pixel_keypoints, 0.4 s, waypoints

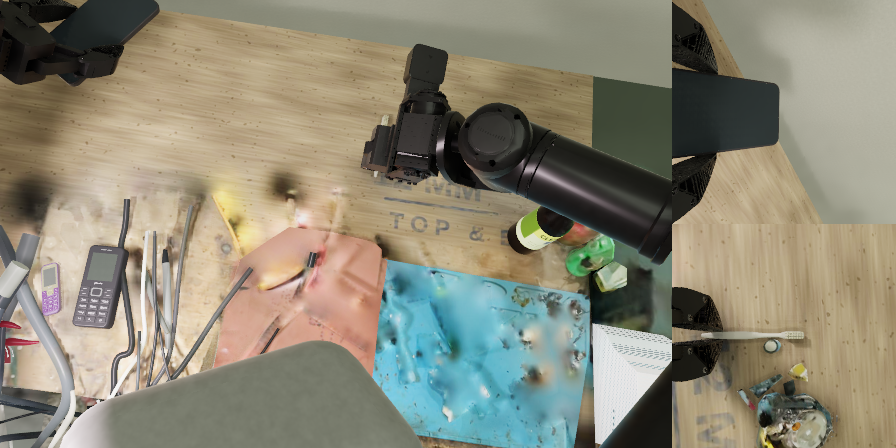R 68 -92 925, -13 4 99, 97 21 12, 6. L -321 -263 784, 39 -39 84, 77 64 -5, 77. Camera 850, 17 -28 -95

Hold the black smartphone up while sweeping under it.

R572404502548419502561423501 L193228500287239501245185500
